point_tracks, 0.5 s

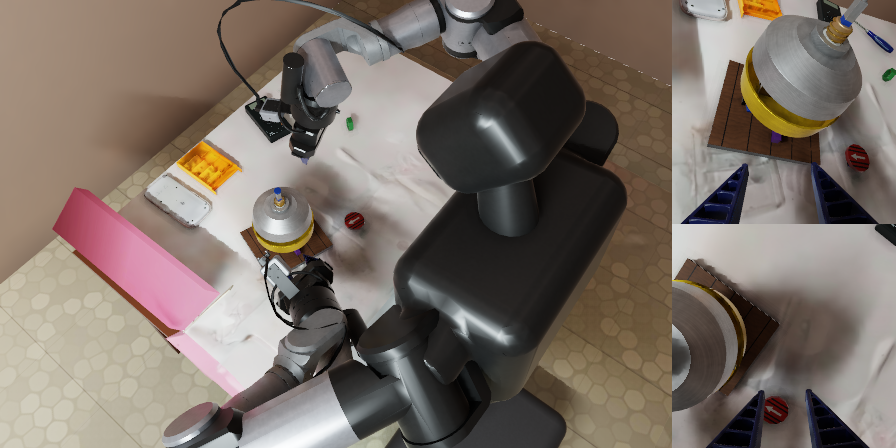R -63 -150 1182, -20 40 89, 33 -83 45, 31. L -80 85 1117, -29 -44 85, 72 -68 -11, 46. Camera 1153, -1 -50 -86
0: (316.4, 123.8, 1.075)
1: (303.0, 164.1, 1.171)
2: (311.3, 146.2, 1.194)
10: (311.3, 297.4, 1.014)
11: (308.5, 254.4, 1.113)
12: (285.5, 276.1, 1.120)

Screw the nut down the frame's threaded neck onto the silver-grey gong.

0: (329.6, 116.9, 1.128)
1: (314.2, 152.3, 1.229)
2: (326.0, 137.3, 1.248)
10: (317.2, 279.6, 1.007)
11: (311.0, 241.3, 1.110)
12: (293.0, 268.2, 1.118)
